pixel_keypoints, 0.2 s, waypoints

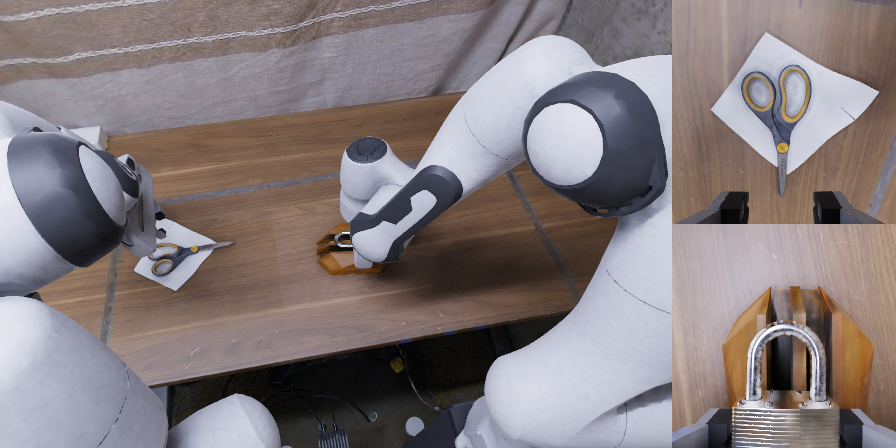R 53 30 946, 0 55 83, -4 -83 55, 52. L -376 0 901, 30 46 84, -27 -80 53, 36. Camera 889, 0 -55 -84

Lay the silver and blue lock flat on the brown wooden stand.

R522473517520538518518501513 L284457500325483502326518498
